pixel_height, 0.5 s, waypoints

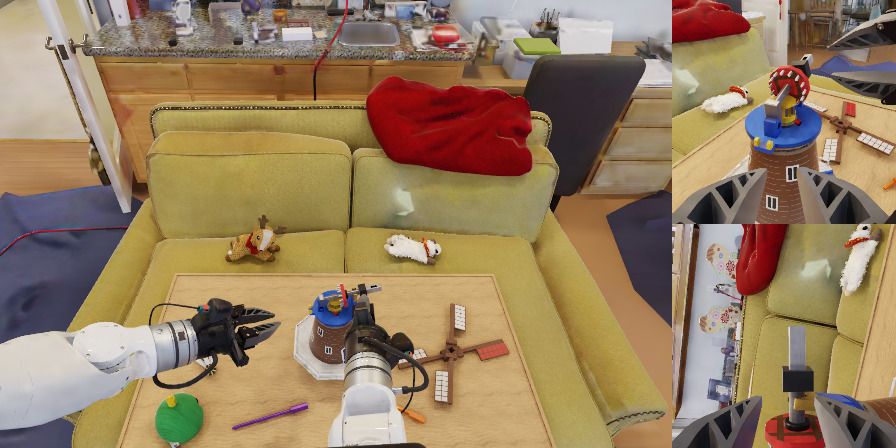R 63 707 533, 4 22 97, 17 96 -22, 34. L -113 718 501, 81 34 48, 51 0 -86, 17. Camera 979, 1 68 74, 100 -2 0

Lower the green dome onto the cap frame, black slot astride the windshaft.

R371307277516468467501 L229351226473462518505
